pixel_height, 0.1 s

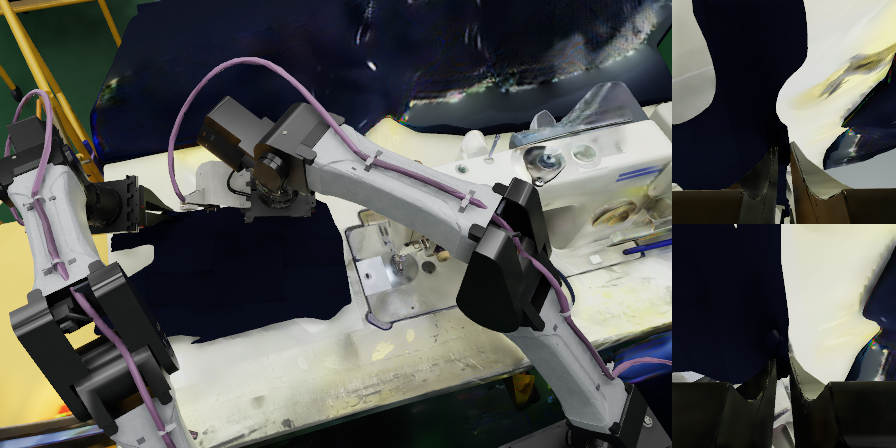R -54 645 447, -14 90 41, -5 -42 91, 9. L -271 680 444, 22 89 41, -6 -40 91, 9. Camera 783, 0 85 53, 100 0 0

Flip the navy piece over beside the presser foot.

R302204096492500497491 L174217069491493500491
